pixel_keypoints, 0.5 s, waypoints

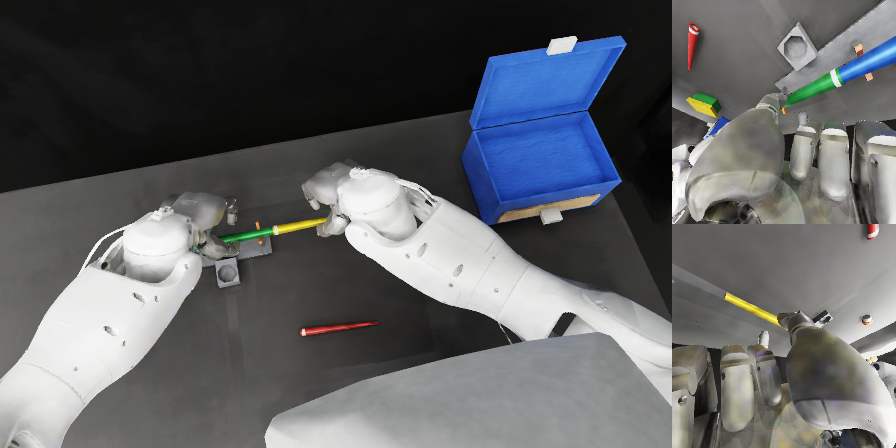R -28 -14 869, -16 42 89, 21 90 -38, 28, tips -42 -76 198, -38 -110 196, -19 -77 100, 0 -79 94, 19 -84 81. L -180 16 857, 17 35 92, -21 -90 38, 33, tips -45 77 197, -42 117 197, -17 76 101, 2 78 95, 22 81 85. Camera 875, 0 -39 -92

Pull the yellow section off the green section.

R492449527482489517484504530t505490495i503510496r500500500 L372482529399513518400528533t505509496i504490496r500500500l500500500
